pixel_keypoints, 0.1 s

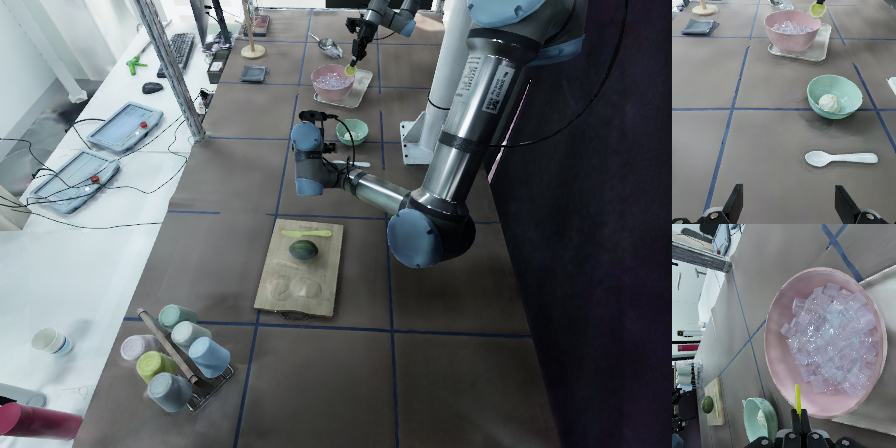R 75 -706 1524, -41 90 17, 35 -2 94, 4. L -68 -258 1208, 3 -9 100, 100 5 -3, 87. Camera 1010, 0 -57 -82

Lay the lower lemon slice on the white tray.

R537206536524242543525244534 L477383500497391500465389500
